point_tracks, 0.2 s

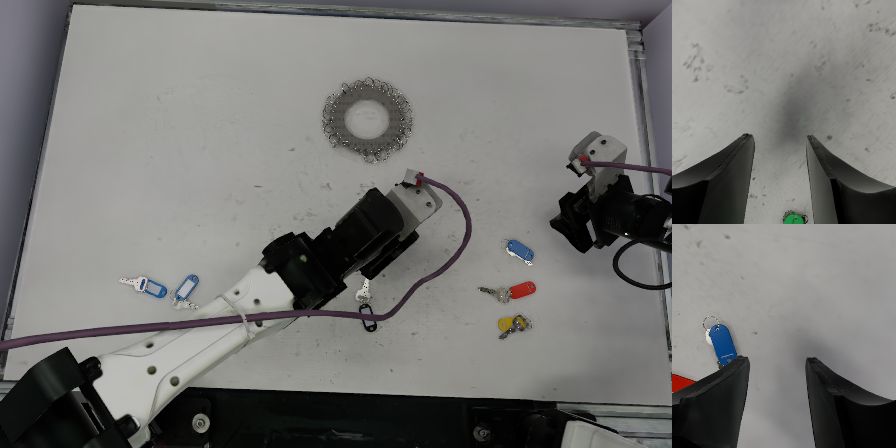R 364 -19 687, -36 -30 88, 76 -65 9, 41. L 64 21 695, 50 -24 83, 64 75 -17, 41. Camera 767, 1 -22 -97
0: (642.9, 237.1, 0.581)
1: (554.2, 224.6, 0.684)
2: (582.0, 199.5, 0.690)
10: (338.3, 261.0, 0.595)
11: (388.9, 251.9, 0.690)
12: (363.7, 223.0, 0.700)

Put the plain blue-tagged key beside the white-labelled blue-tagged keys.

0: (630.7, 251.4, 0.594)
1: (540.7, 247.4, 0.692)
2: (562.5, 218.0, 0.703)
10: (311.7, 254.3, 0.590)
11: (366.4, 243.6, 0.684)
12: (339.9, 214.8, 0.694)
